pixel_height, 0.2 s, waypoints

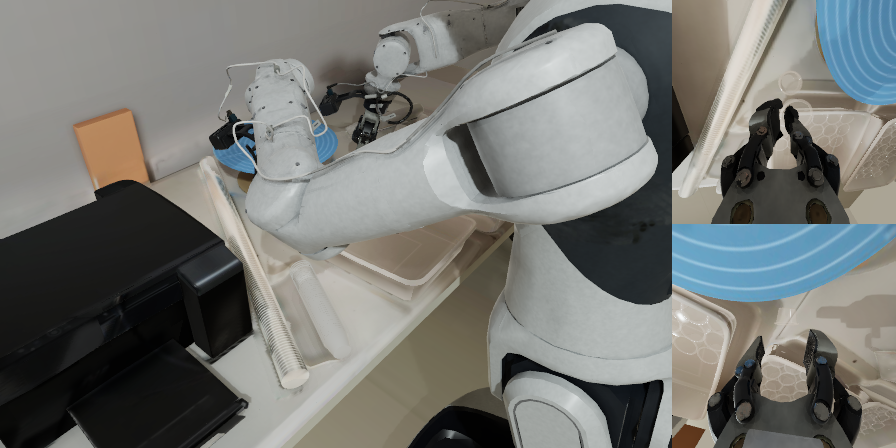R 58 580 1096, -28 96 3, 15 1 99, 56. L -133 544 862, -17 94 30, 55 -17 82, 3. Camera 664, 0 59 80, 100 0 0

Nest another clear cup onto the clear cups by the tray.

R360150079501500499501 L271187118500501501497
